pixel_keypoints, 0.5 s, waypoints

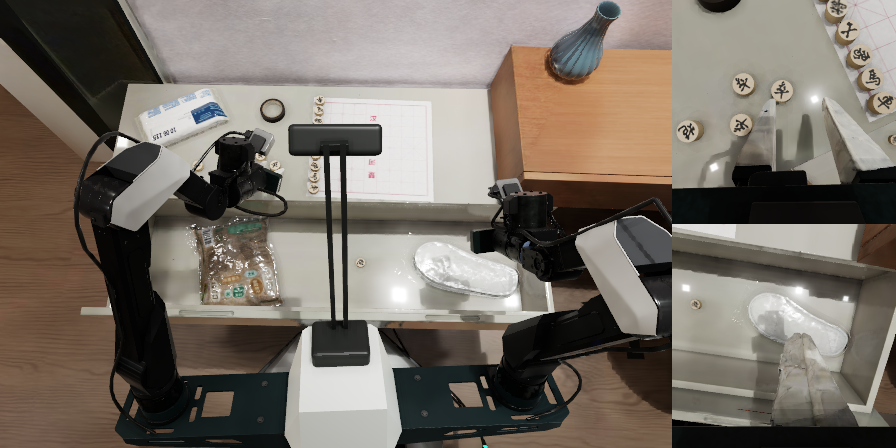R 318 16 897, -5 -17 98, 99 -12 3, 0. L -146 -127 982, 30 -36 88, 91 40 -15, 40. Camera 1230, -1 -32 -95

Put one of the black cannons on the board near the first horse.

R677529500647512500656510500 L359439549402411528378395529
